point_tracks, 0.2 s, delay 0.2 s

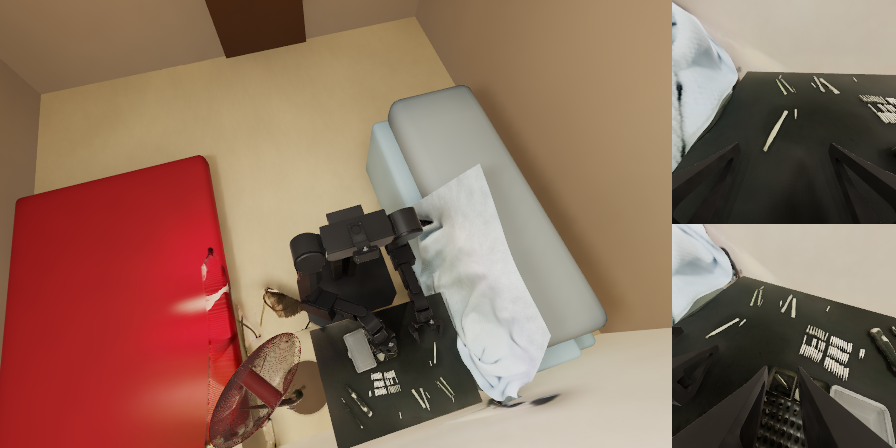R 243 556 1380, 54 79 27, -77 60 -22, 33. L 424 522 1449, 27 96 0, -96 27 -10, 99. Camera 1591, 0 -38 -92
0: (378.1, 333.1, 1.348)
1: (396.7, 348.3, 1.386)
2: (387.7, 356.8, 1.374)
10: (422.3, 313.6, 1.449)
11: (417.1, 343.0, 1.443)
12: (441.5, 335.1, 1.455)

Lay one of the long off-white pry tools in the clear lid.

0: (378.3, 332.8, 1.343)
1: (397.3, 348.2, 1.379)
2: (388.3, 356.7, 1.368)
